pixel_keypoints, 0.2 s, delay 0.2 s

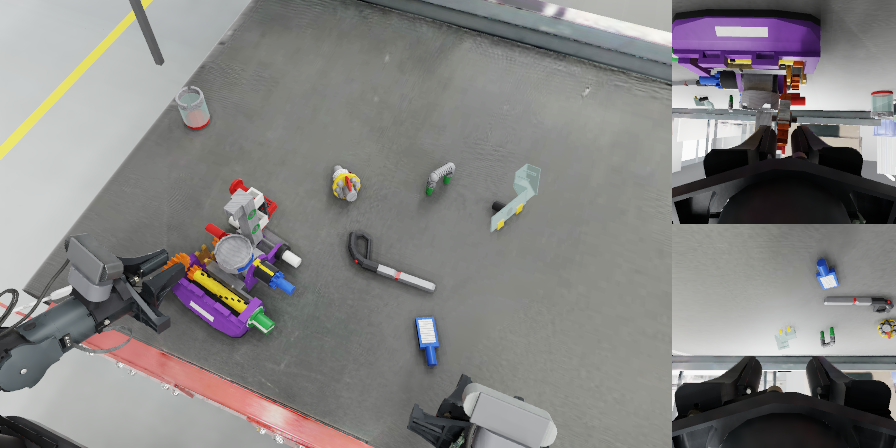R 177 203 553, 31 -38 87, -92 -33 19, 39. L -247 62 702, 58 -43 69, -79 -52 34, 13. Camera 760, 0 -49 -87

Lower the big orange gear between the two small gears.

R648878500679778499625745501 L278602532342527522351537530
